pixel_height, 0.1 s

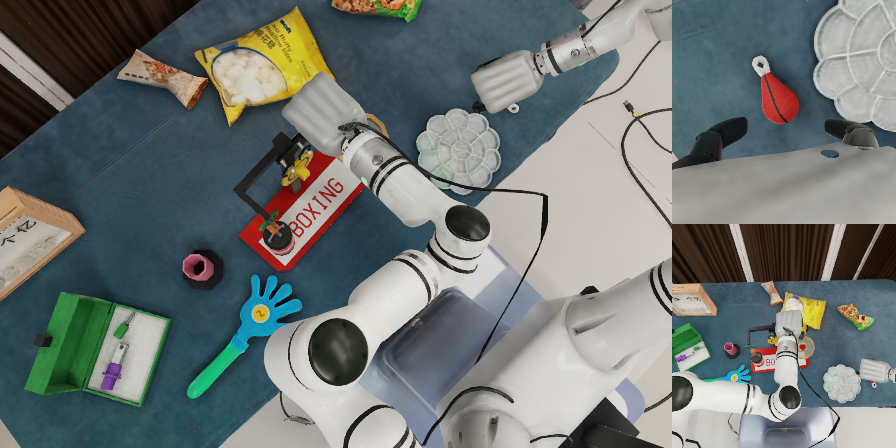R 314 971 443, 16 95 26, -84 27 -46, 67, tips -1 88 132, -12 146 148, -18 69 92, -34 75 80, -51 77 69. L 13 762 324, 26 85 45, -70 -15 70, 16, tips -2 100 114, 16 117 144, 20 69 88, 37 74 78, 53 77 69. Camera 1052, 1 98 19, 100 -1 0

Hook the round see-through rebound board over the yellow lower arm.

R499091078504498499507t500500500i500499500 L341107290500500500484t500500500
